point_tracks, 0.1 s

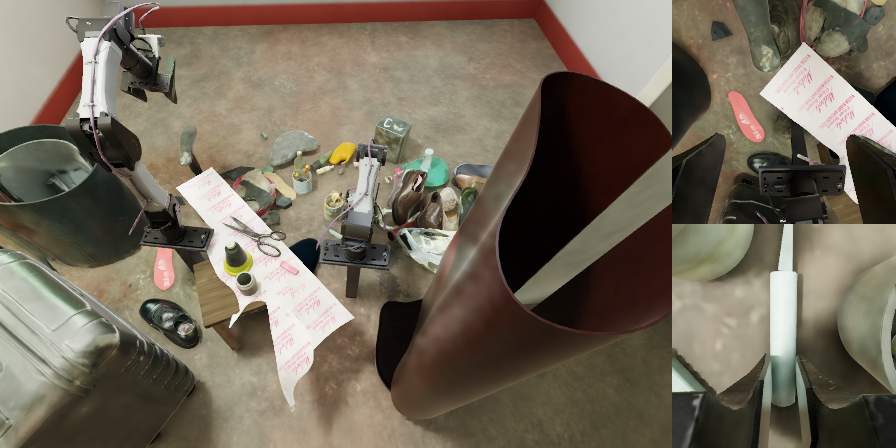R 70 11 1479, -21 -10 97, 95 -23 19, 17. L -507 -363 1014, 6 9 99, 99 10 -7, 87. Camera 1264, 0 -55 -84
0: (360.8, 230.1, 1.363)
1: (348.6, 227.7, 1.476)
2: (356.8, 225.7, 1.483)
10: (132.6, 76.2, 0.895)
11: (177.1, 98.6, 1.010)
12: (141.5, 96.0, 1.018)

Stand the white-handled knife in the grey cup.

0: (361.8, 228.1, 1.337)
1: (351.3, 225.7, 1.452)
2: (355.9, 224.6, 1.455)
10: (132.6, 76.2, 0.894)
11: (177.2, 98.6, 1.010)
12: (141.5, 96.0, 1.018)
